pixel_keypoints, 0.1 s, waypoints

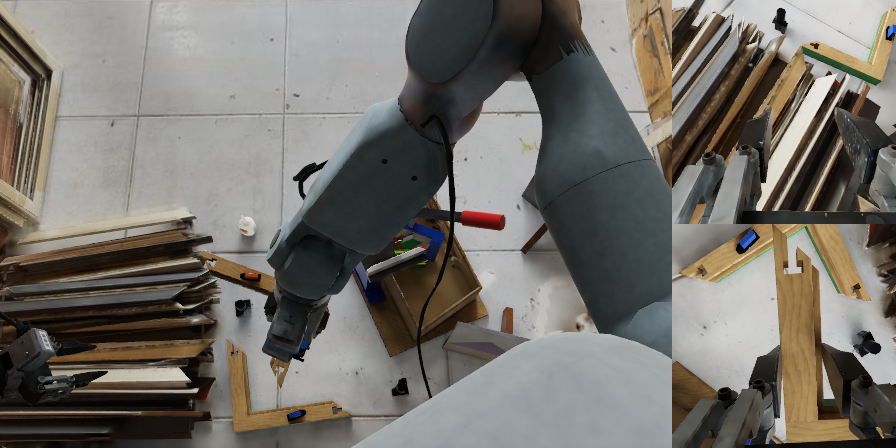R -70 171 1052, -14 44 89, -94 -35 2, 30. L -363 206 1006, 62 2 79, 52 74 -42, 45. Camera 1190, 0 -37 -93

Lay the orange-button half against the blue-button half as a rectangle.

R479632519478675516466670515 L178709484261723494248670488
